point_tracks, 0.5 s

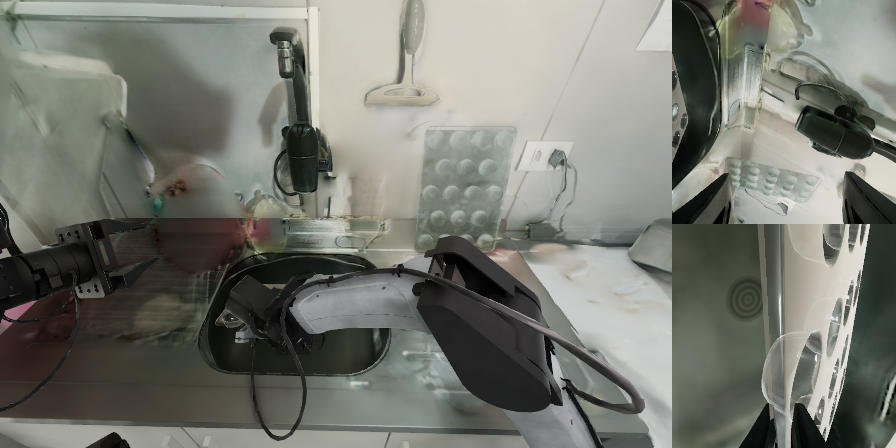R -78 215 602, 1 29 96, 0 -96 29, 10. L -316 34 454, 35 -21 91, -20 -97 -15, 55. Camera 693, 1 -80 -60
0: (291.2, 326.4, 0.487)
1: (299.9, 330.4, 0.598)
2: (300.4, 315.6, 0.607)
10: (48.2, 271.7, 0.345)
11: (136.3, 222.6, 0.449)
12: (150.1, 266.5, 0.460)

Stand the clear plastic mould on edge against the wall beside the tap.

0: (288.0, 303.1, 0.434)
1: (298.0, 309.3, 0.546)
2: (298.4, 298.8, 0.552)
10: (48.3, 271.7, 0.345)
11: (136.3, 222.3, 0.449)
12: (150.2, 266.9, 0.460)
